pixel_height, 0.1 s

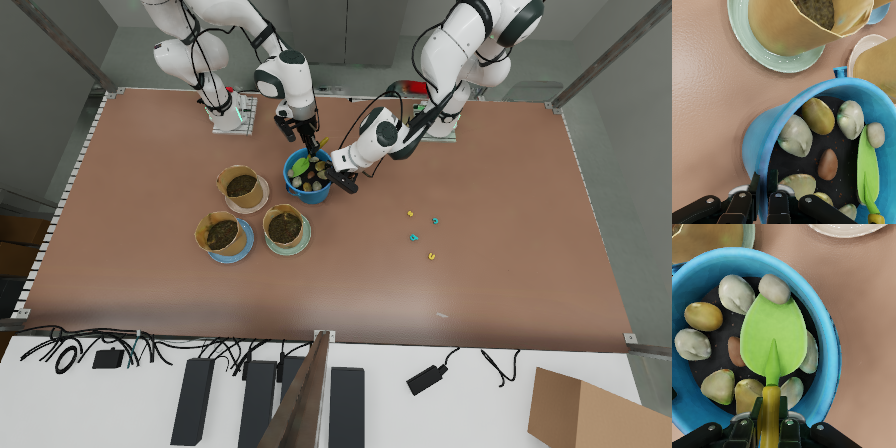R -87 851 580, 8 97 -23, -51 23 83, 17. L -10 871 468, -45 89 6, -81 -44 40, 11. Camera 1047, 1 95 31, 100 -1 0

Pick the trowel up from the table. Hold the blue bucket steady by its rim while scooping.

R312153194504498505483 L332180174501500500490
